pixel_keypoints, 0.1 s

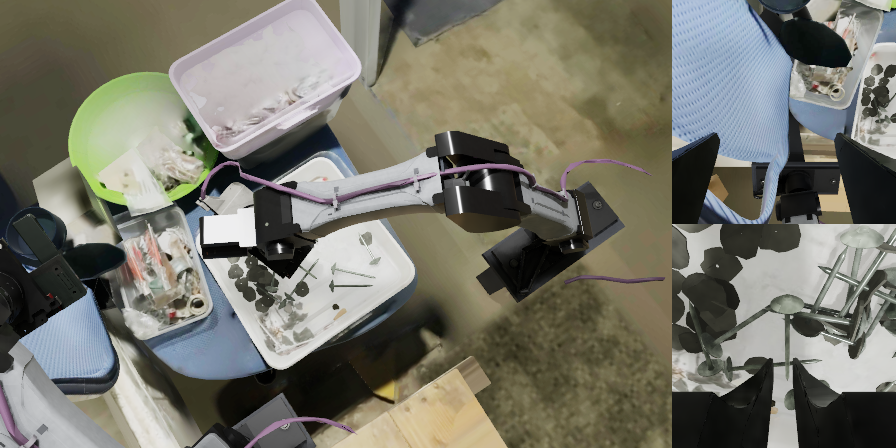R -71 59 996, -12 15 98, 60 -78 19, 14. L -343 87 706, -25 -16 96, 83 -55 13, 87. Camera 1022, 0 -24 -97

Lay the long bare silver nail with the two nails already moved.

R463542515453568513466540513 L175665500
